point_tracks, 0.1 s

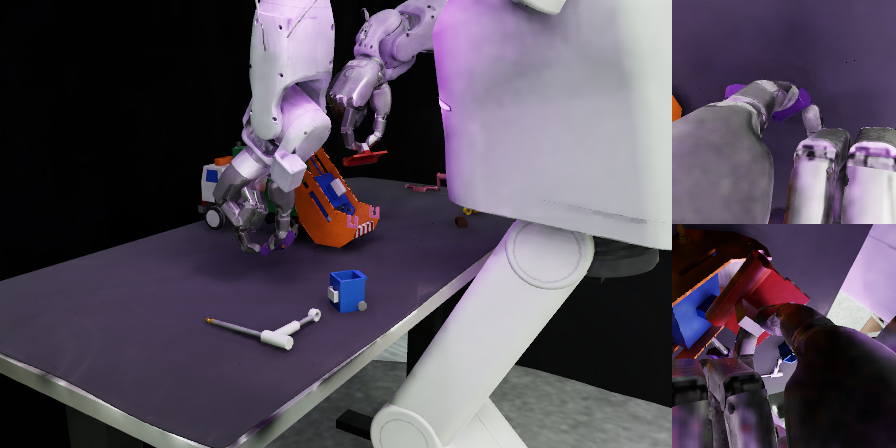R 51 -140 1134, 13 99 10, 93 -16 34, 7, tips -35 -87 194, -32 -100 192, -18 -75 99, 1 -78 91, 19 -87 80. L -113 38 985, 23 95 20, -97 21 14, 12, tips -39 85 193, -39 105 193, -17 75 101, 3 76 93, 21 82 84. Camera 338, 0 -97 -26
0: (355.7, 80.8, 1.122)
1: (357.2, 148.0, 1.130)
2: (370.7, 146.3, 1.139)
3: (-0.035, -0.087, 0.194)
4: (-0.032, -0.100, 0.192)
5: (-0.018, -0.075, 0.099)
6: (0.001, -0.078, 0.091)
7: (0.019, -0.087, 0.080)
10: (245.1, 174.6, 0.962)
11: (255.3, 249.9, 0.987)
12: (274.6, 245.8, 0.983)
13: (-0.039, 0.085, 0.193)
14: (-0.039, 0.105, 0.193)
15: (-0.017, 0.075, 0.101)
16: (0.003, 0.076, 0.093)
17: (0.021, 0.082, 0.084)

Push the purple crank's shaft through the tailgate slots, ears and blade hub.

0: (359.4, 81.2, 1.109)
1: (361.1, 149.1, 1.122)
2: (370.9, 147.9, 1.130)
10: (245.3, 174.1, 0.968)
11: (259.4, 248.3, 0.992)
12: (271.1, 245.9, 0.987)
